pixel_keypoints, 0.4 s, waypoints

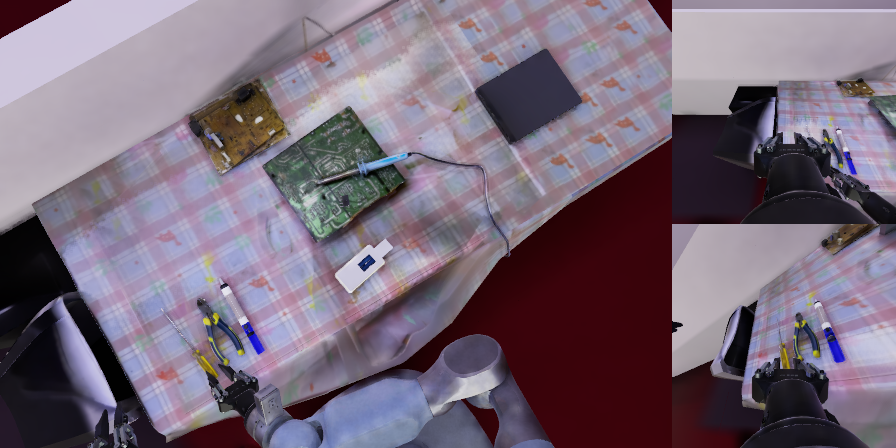R -269 325 1024, -67 -26 69, 74 -31 60, 29. L -408 340 841, -35 -48 81, 85 -52 7, 26. Camera 1089, 1 -13 -99

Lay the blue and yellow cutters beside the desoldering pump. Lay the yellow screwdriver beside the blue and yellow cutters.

R416769413370734413394713421 L275861500
